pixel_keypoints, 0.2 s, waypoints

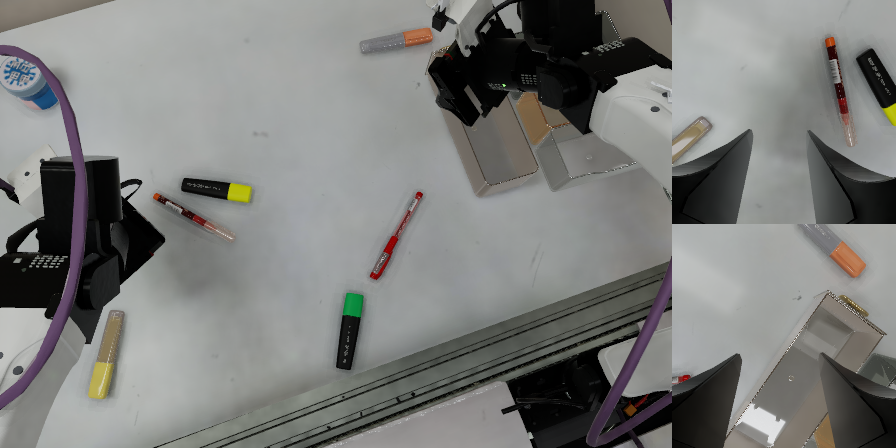R 160 -193 702, -53 -28 80, 59 -80 12, 63. L -264 26 663, -33 -20 92, 72 -69 10, 42. Camera 753, 0 -25 -97

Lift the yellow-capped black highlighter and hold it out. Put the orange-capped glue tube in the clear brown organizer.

R675255506587299505618221507 L300536508315487508286539506
